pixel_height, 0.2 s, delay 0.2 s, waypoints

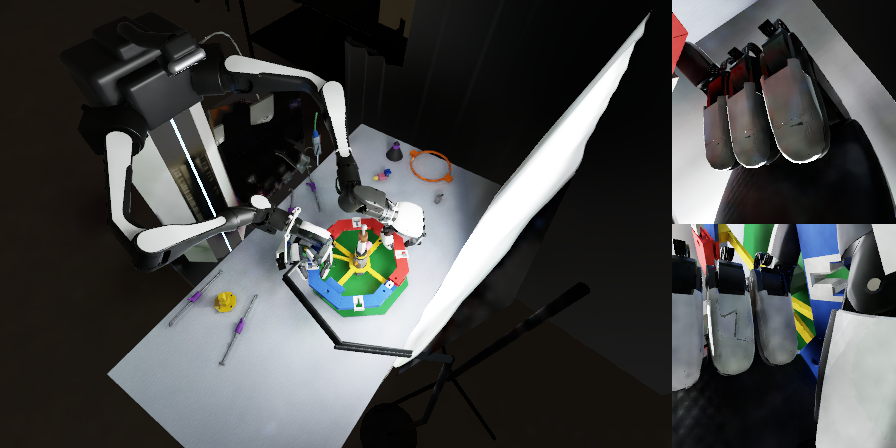R -61 922 421, 3 87 -49, -100 -1 -8, 31, tips 39 95 68, 40 40 73, 23 74 8, 39 72 -5, 53 72 -17. L 185 926 520, 4 87 -49, 100 0 8, 30, tips 30 -100 72, 31 -44 74, 20 -74 9, 32 -73 -5, 47 -73 -20. Camera 1024, 0 84 54, 100 0 0

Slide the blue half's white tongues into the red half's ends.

R314275100499501500469t500500500i500500500 L399245098500501501470t500500500i500500500r500500500
